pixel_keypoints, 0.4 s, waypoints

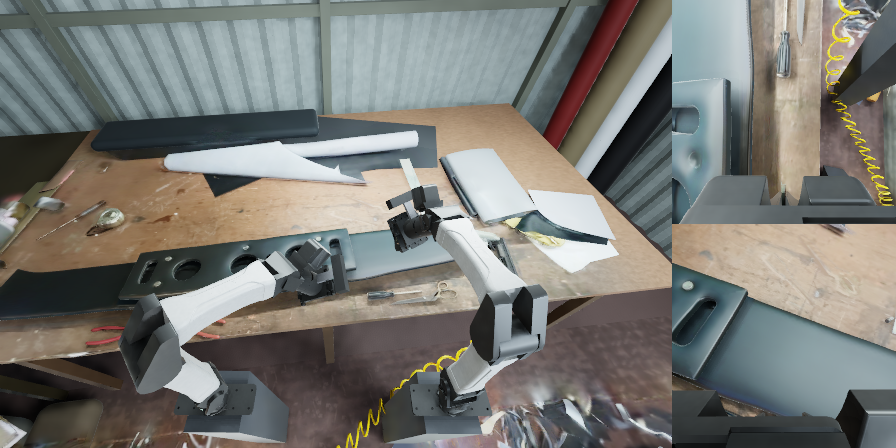R 204 67 853, -27 16 95, 87 -38 31, 38. L -61 204 803, 42 39 82, 15 86 -49, 3. Camera 872, 0 -63 -77

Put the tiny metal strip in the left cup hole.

R589527500558540498575526502 L447589484473603490472596485
